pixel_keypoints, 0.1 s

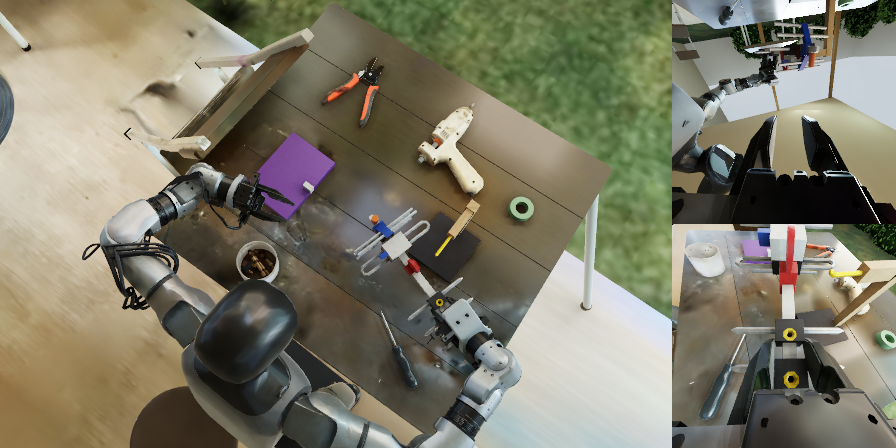R 203 159 1108, -44 -48 76, 80 -60 8, 30. L -95 -25 1089, 93 34 -12, 36 -93 11, 28. Camera 1237, -1 -29 -96

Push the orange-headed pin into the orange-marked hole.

R651684496609629500617620498 L392448500454460501444500500
